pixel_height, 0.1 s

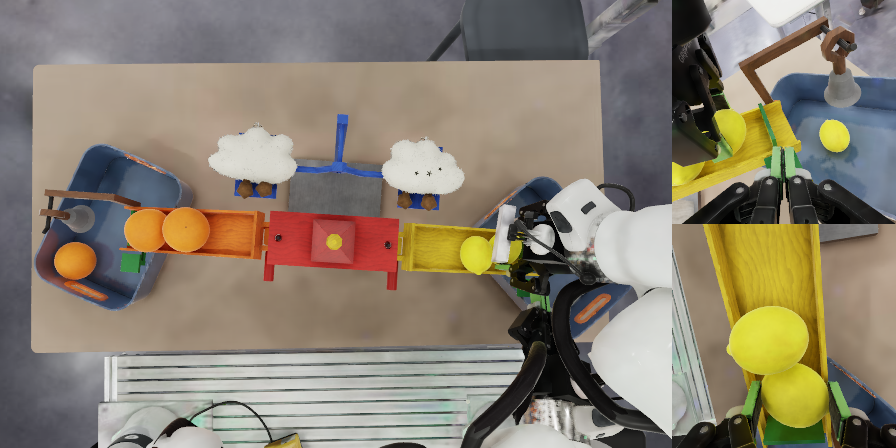R 295 738 -14, -27 96 -3, 18 8 98, 55. L 346 730 -96, 17 51 84, 87 33 -37, 0. Camera 931, 2 100 3, 100 -2 0

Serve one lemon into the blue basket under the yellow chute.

R506249192500500500525 L541298205500500500501
